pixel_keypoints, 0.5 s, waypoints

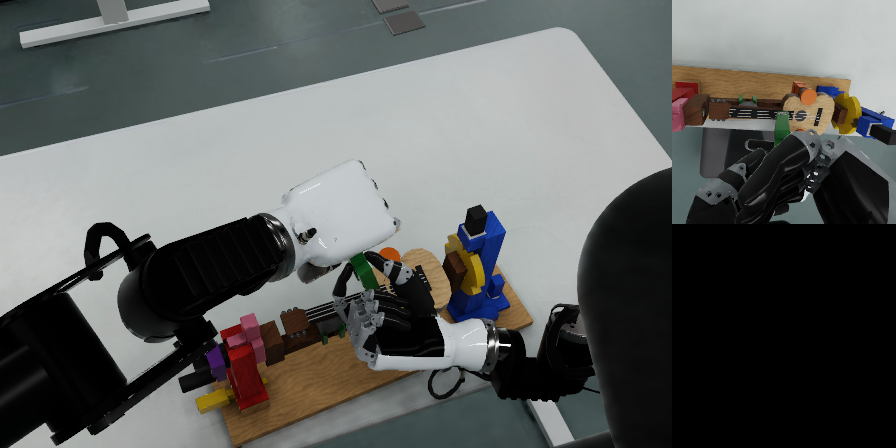R 21 38 747, -52 -85 14, -86 52 -4, 14, tips -46 126 177, -52 166 196, -52 124 145, -72 130 134, -91 136 124. L 19 28 728, 23 48 85, 85 -53 7, 33, tips 52 109 185, 55 179 196, 55 125 144, 76 130 135, 96 133 126. Camera 858, 0 -58 -82

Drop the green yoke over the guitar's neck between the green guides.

R582705500545533501497576499t500500500i500502500r500500500 L491449500527533499511549502t500507499i500490499
